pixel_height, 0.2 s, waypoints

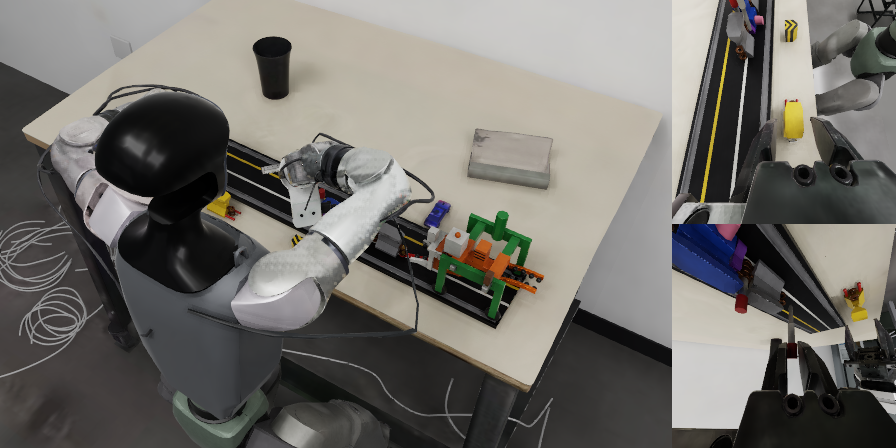R -79 812 874, -21 72 67, -96 -1 -28, 10. L -225 860 898, 54 77 -34, -54 0 -84, 37. Camera 923, 0 73 68, 100 0 0

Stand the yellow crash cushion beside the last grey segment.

R291173111500500500490 L216189052500499500499
